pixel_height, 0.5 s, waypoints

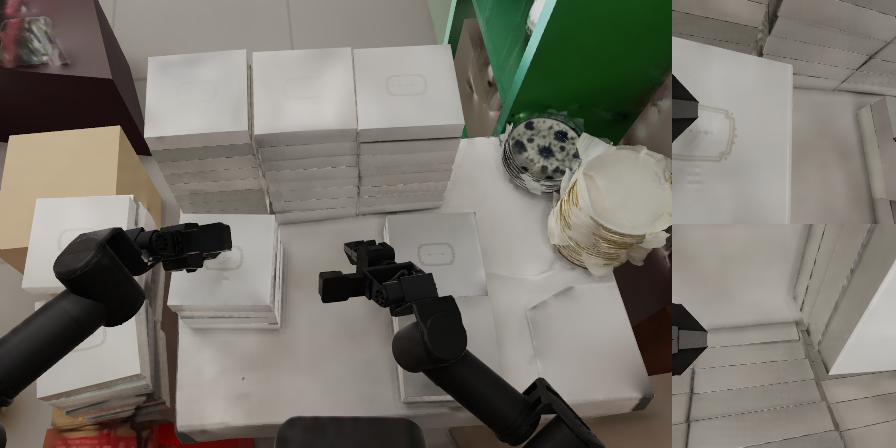R 25 1047 460, -39 64 66, 3 -71 71, 0. L -240 1017 449, 38 85 37, 12 35 -93, 0. Camera 1232, -1 90 44, 100 1 0

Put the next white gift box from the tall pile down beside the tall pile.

R288249214500500501500 L146253217500500500501
